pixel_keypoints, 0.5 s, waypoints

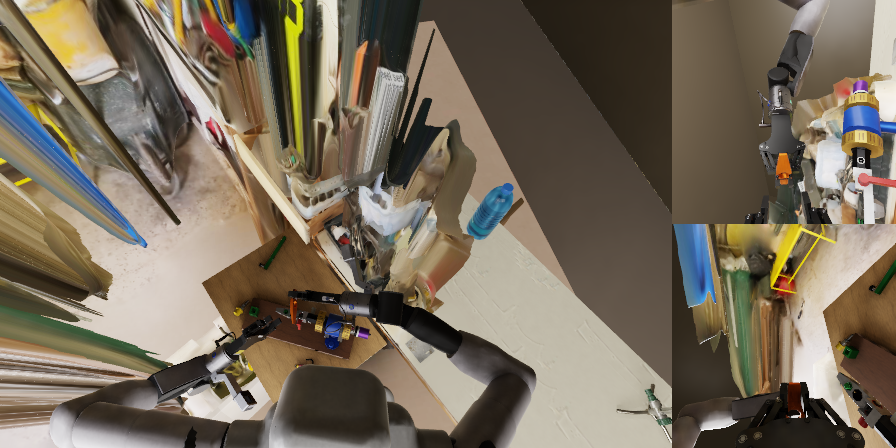R -108 184 1019, -92 -3 39, 37 30 88, 14. L -168 256 1019, 79 -60 -12, 36 29 89, 38. Camera 1202, 1 -47 -88

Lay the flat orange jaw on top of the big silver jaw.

R500612500457605505460607493 L405680498447643501435640494
